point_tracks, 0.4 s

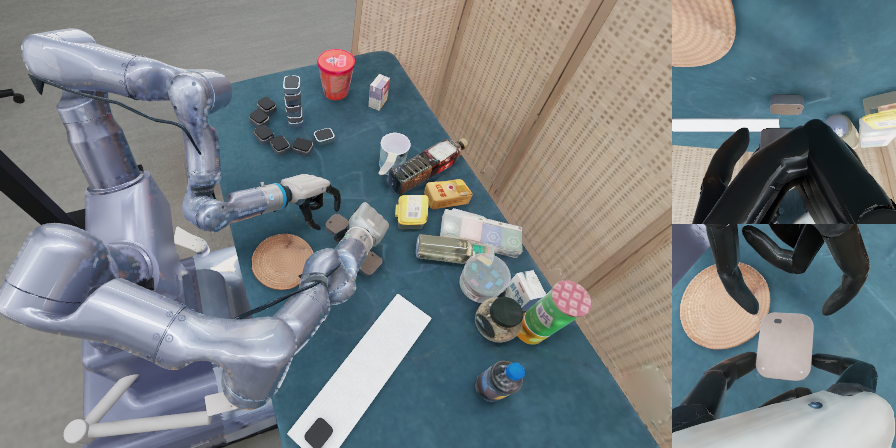R 19 13 939, -54 21 82, 57 -63 53, 47, tips 8 92 122, -2 131 144, -13 80 91, -31 83 85, -46 81 73. L -23 -15 958, 54 75 39, 63 -66 41, 62, tips 14 88 125, 30 139 139, 33 73 86, 42 80 64, 57 79 56. Camera 907, 0 -53 -85
0: (375.9, 218.5, 0.841)
1: (336.2, 238.8, 0.921)
2: (352.0, 220.7, 0.956)
3: (0.008, 0.092, 0.122)
4: (-0.002, 0.131, 0.144)
5: (-0.013, 0.080, 0.091)
6: (-0.031, 0.083, 0.085)
7: (-0.046, 0.081, 0.073)
10: (297.8, 177.9, 0.911)
11: (337.1, 206.6, 0.974)
12: (315.4, 229.0, 0.941)
13: (0.014, 0.088, 0.125)
14: (0.030, 0.139, 0.139)
15: (0.033, 0.073, 0.086)
16: (0.042, 0.080, 0.064)
17: (0.057, 0.079, 0.056)

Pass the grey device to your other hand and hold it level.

0: (372.3, 216.1, 0.843)
1: (335.6, 234.0, 0.929)
2: (346.3, 221.6, 0.953)
10: (301.7, 181.0, 0.906)
11: (342.0, 208.7, 0.971)
12: (318.2, 233.4, 0.934)
